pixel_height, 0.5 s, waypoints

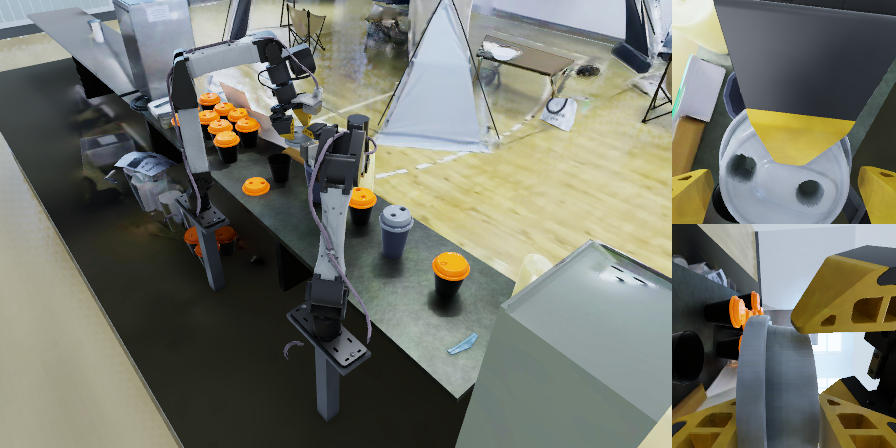R -85 626 1203, -85 1 53, 0 -100 2, 30. L -107 609 1219, 29 95 -13, -41 0 -91, 83. Camera 852, 0 62 79, 100 0 0

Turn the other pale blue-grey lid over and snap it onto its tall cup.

R306138225500499500498 L299130239500499502487
